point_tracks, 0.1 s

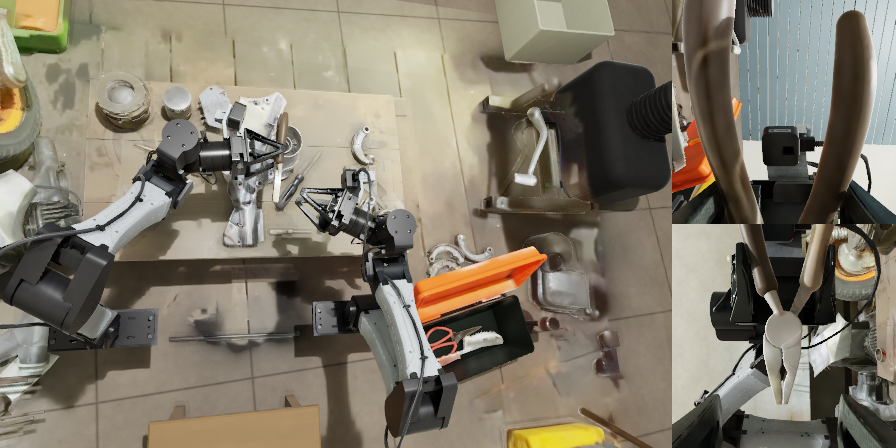R -59 -50 807, -90 -42 -13, -25 23 94, 59. L -117 -136 816, 95 -9 29, 26 -23 -94, 55. Camera 1278, 24 -20 -95
0: (360.7, 224.5, 0.822)
1: (309.2, 192.1, 0.769)
2: (301.9, 203.9, 0.844)
10: (212.2, 156.8, 0.782)
11: (278.7, 146.5, 0.781)
12: (273.8, 161.3, 0.852)

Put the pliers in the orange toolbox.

0: (357.9, 221.9, 0.821)
1: (306.0, 189.3, 0.769)
2: (299.2, 201.1, 0.843)
10: (212.2, 156.8, 0.782)
11: (277.3, 150.8, 0.800)
12: (275.0, 157.5, 0.832)
